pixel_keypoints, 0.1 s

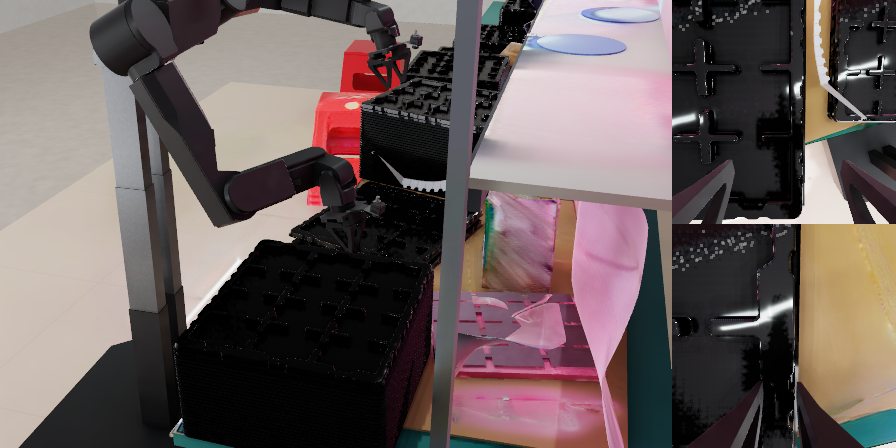R 36 50 1888, 21 93 28, -55 36 -76, 25. L 158 -382 2230, 26 94 23, -54 34 -77, 79. Base. Camera 899, 0 -90 -43

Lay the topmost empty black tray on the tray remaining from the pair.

R507460501520532495516537505 L548221500549293499569281501 B500500500
